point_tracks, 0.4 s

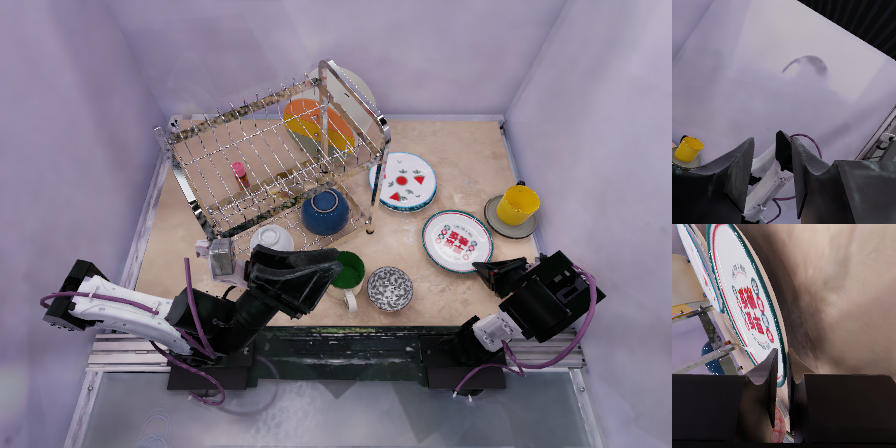R 387 115 1003, -26 -41 87, 26 84 47, 6. L -12 51 539, 64 -73 -22, 16 41 -90, 35. Camera 955, 0 -49 -87
0: (509.6, 291.8, 0.898)
1: (479.3, 262.8, 0.997)
2: (480.1, 270.4, 1.009)
10: (277.6, 315.3, 0.566)
11: (330.7, 269.2, 0.515)
12: (325.4, 250.1, 0.564)

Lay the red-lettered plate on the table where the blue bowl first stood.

0: (509.4, 292.0, 0.897)
1: (479.0, 263.8, 0.997)
2: (479.5, 269.7, 1.007)
10: (277.6, 315.3, 0.567)
11: (330.7, 269.2, 0.515)
12: (325.4, 250.1, 0.564)
